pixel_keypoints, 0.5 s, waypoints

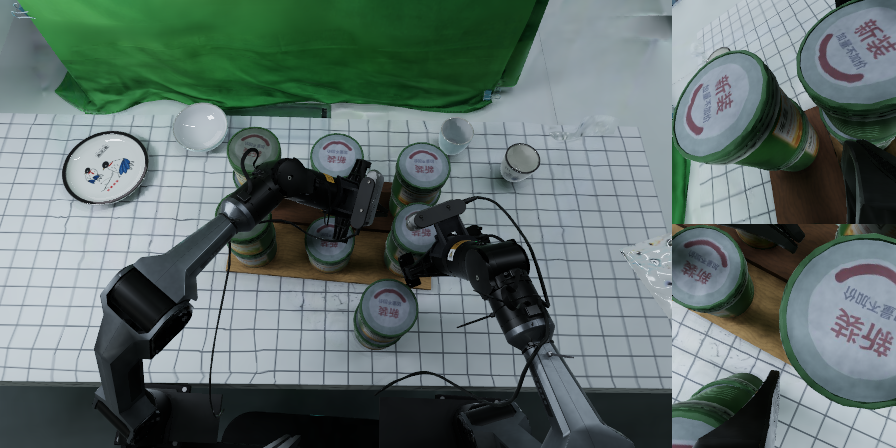R 165 50 802, -18 -1 98, 92 -36 17, 97. L 79 -23 828, 75 20 63, -29 95 5, 0. Camera 938, 2 -38 -93

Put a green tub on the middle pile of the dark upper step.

R640556434573571444638529446 L491438446542476452545459452
